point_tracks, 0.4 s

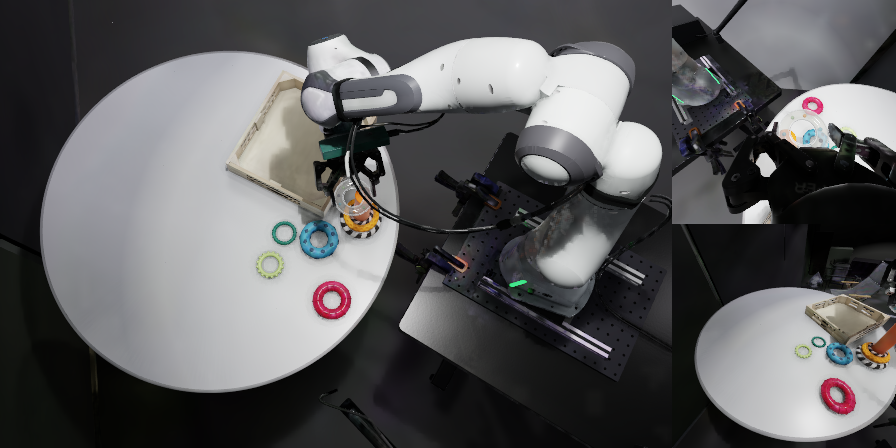R 39 -52 1267, 17 86 48, -97 24 -8, 85. Camera 1419, 0 -29 -96
0: (344.9, 148.9, 1.210)
1: (377.6, 194.4, 1.271)
2: (330.5, 205.8, 1.263)

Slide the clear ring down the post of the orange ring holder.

0: (358.2, 141.1, 1.210)
1: (385.2, 189.2, 1.270)
2: (344.6, 197.0, 1.265)
